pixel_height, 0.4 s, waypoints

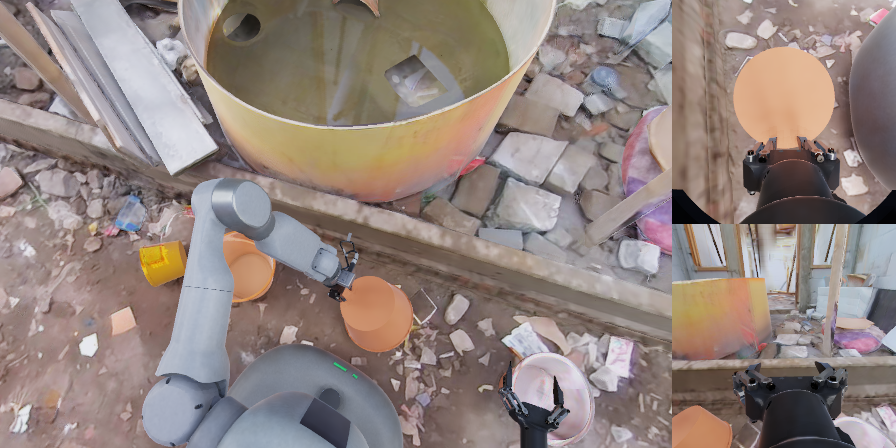R 443 895 -14, 30 29 91, 95 0 -31, 97. L 38 1231 215, 27 95 -13, -45 1 -89, 35. Camera 1411, 0 94 35, 100 0 0

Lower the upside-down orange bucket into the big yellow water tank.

L334290165497499497501
